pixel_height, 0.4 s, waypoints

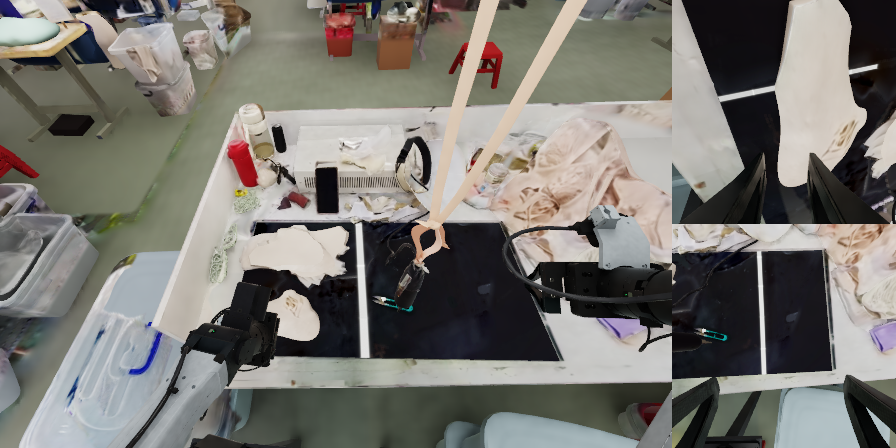R 340 396 175, 4 87 50, 100 -2 -5, 98. L -174 652 171, 3 95 32, 11 -32 94, 35. Camera 716, -2 80 60, 100 3 0

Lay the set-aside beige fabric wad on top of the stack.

R565284321500500500501 L275332030504503498501
